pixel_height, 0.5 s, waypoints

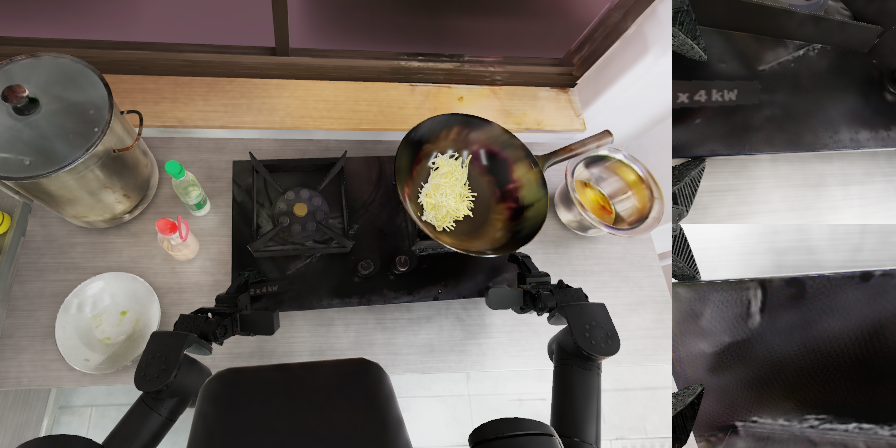R 534 988 217, 8 92 39, -9 -38 92, 86. L -94 977 162, 39 83 40, 9 40 -91, 86. Camera 1076, 7 94 34, 100 -8 0

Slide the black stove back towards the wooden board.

R507275104505500501494 L266293102502501501494
